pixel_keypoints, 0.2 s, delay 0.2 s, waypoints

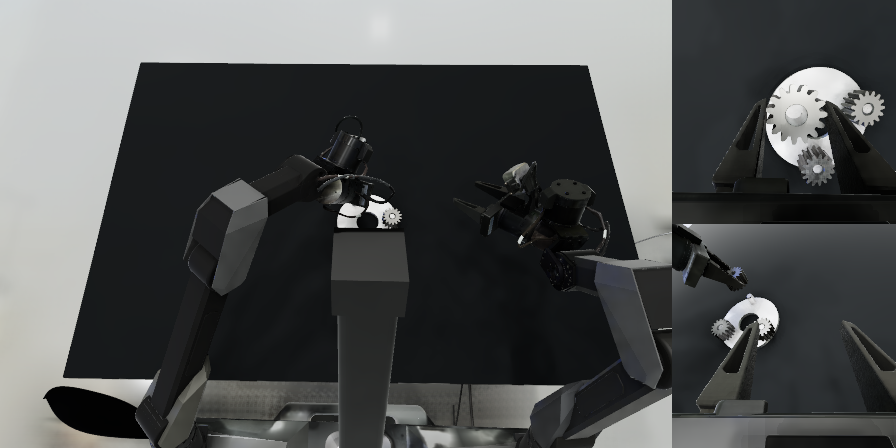R 252 -57 835, -64 -47 60, 76 -50 42, 63. L 36 -73 937, 27 -5 96, 93 29 -24, 42. Camera 923, -2 -39 -92

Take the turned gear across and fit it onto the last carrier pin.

R689500503618472503646441506 L507454515528458518507448511
